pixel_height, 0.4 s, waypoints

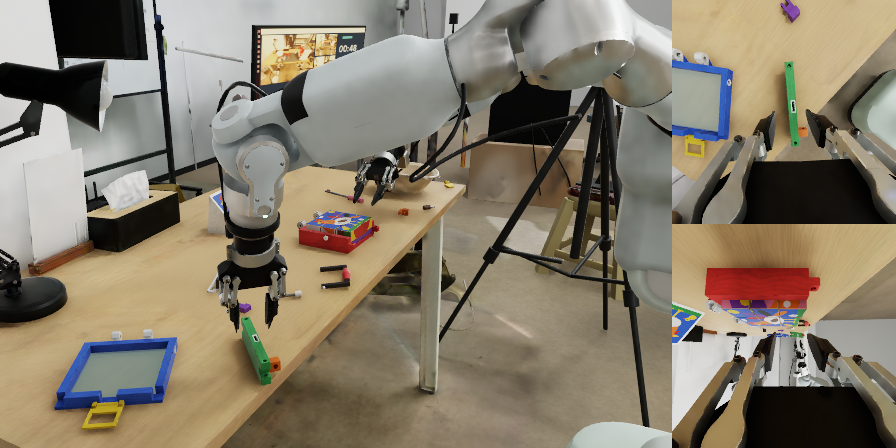R 67 397 1282, -40 50 -77, 89 0 -46, 46. L -122 418 737, -9 97 23, 94 1 33, 40. Camera 484, 0 33 94, 100 0 0

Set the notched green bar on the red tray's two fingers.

R372187104515510499501 L255341034500499499499
